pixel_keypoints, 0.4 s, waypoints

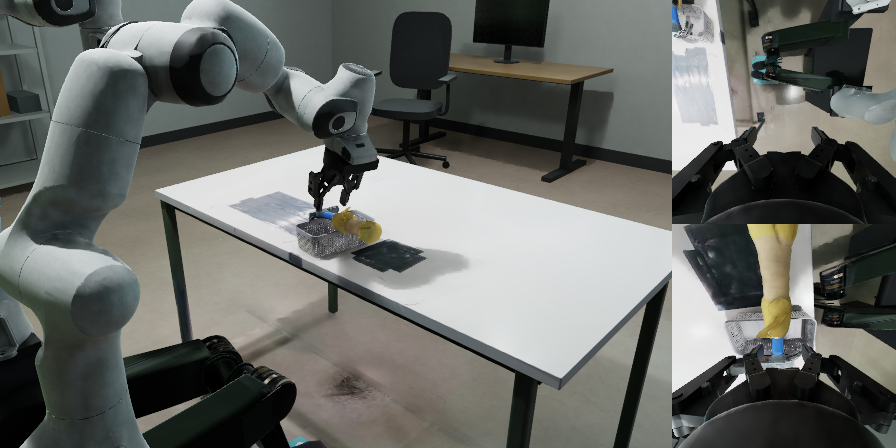R -11 -50 1370, -17 79 59, -84 20 -51, 60. L -476 -218 1280, 2 92 39, -72 28 -64, 85. Camera 608, -1 -92 -39

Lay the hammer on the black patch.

R504414517510473516482484517
